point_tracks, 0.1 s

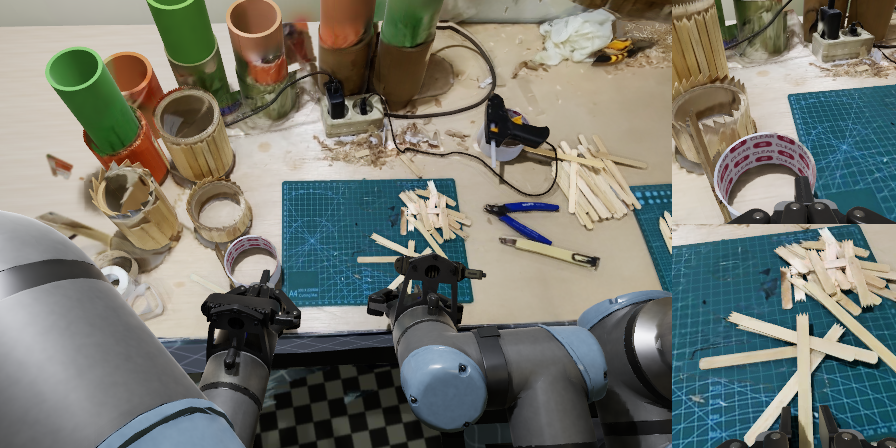R 113 106 770, 4 -17 99, 99 11 -2, 22. L -104 82 730, 7 -55 83, 99 11 -2, 0. Camera 767, 3 -39 -92
0: (418.7, 319.8, 0.651)
1: (395.5, 290.7, 0.770)
2: (422.3, 293.8, 0.769)
10: (247.1, 340.1, 0.631)
11: (272.0, 280.1, 0.730)
12: (258.5, 278.6, 0.730)

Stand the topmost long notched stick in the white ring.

0: (419.0, 320.2, 0.654)
1: (395.7, 291.3, 0.773)
2: (422.8, 294.3, 0.772)
10: (247.0, 340.0, 0.631)
11: (271.9, 280.0, 0.730)
12: (258.5, 278.5, 0.730)
